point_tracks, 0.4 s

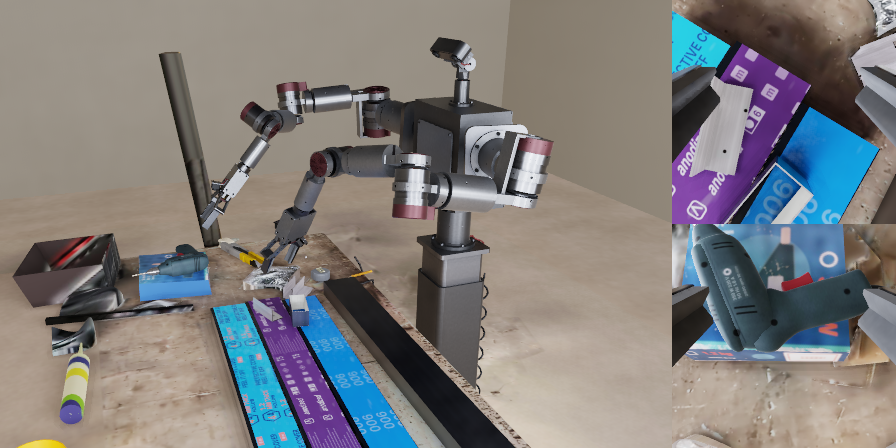R -398 -3 2014, -60 79 10, -24 -30 92, 77. L -158 111 1777, -35 72 59, 65 -26 71, 74. Camera 865, 0 -94 -34
0: (226.8, 191.1, 2.002)
1: (204.5, 227.9, 1.970)
2: (202.7, 218.3, 2.059)
10: (290.6, 233.7, 1.706)
11: (288.9, 260.7, 1.811)
12: (263.4, 271.6, 1.744)

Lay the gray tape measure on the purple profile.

0: (226.8, 191.0, 2.002)
1: (204.5, 227.9, 1.969)
2: (202.7, 218.3, 2.059)
10: (294.2, 235.3, 1.738)
11: (292.4, 262.6, 1.842)
12: (267.5, 273.4, 1.772)
